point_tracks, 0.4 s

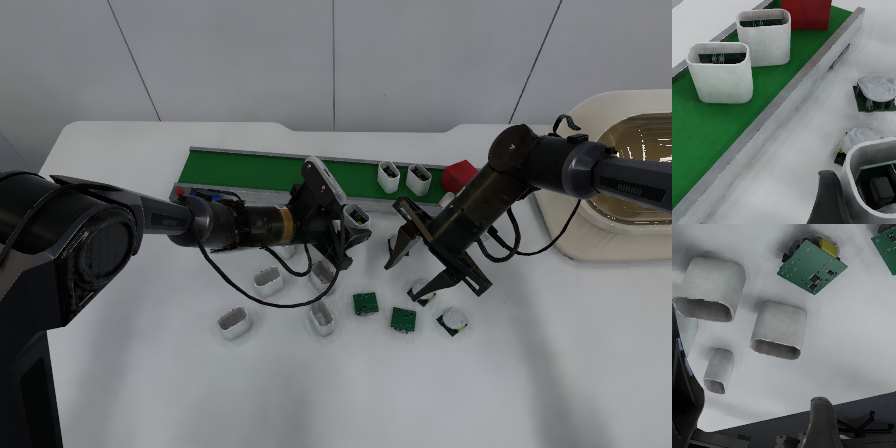R 101 76 615, -55 68 48, 63 72 -30, 51. L 30 -1 702, 77 -3 64, 47 71 -53, 47. Camera 677, 0 -58 -82
0: (465.9, 219.0, 0.557)
1: (390.7, 258.7, 0.626)
2: (424.6, 296.3, 0.604)
10: (292.8, 226.1, 0.626)
11: (365.0, 238.4, 0.684)
12: (344.7, 209.2, 0.720)

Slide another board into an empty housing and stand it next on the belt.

0: (468.1, 210.1, 0.580)
1: (405.0, 252.9, 0.662)
2: (440.8, 286.3, 0.636)
10: (297.0, 194.4, 0.654)
11: (355.6, 199.0, 0.731)
12: (348.2, 190.7, 0.743)
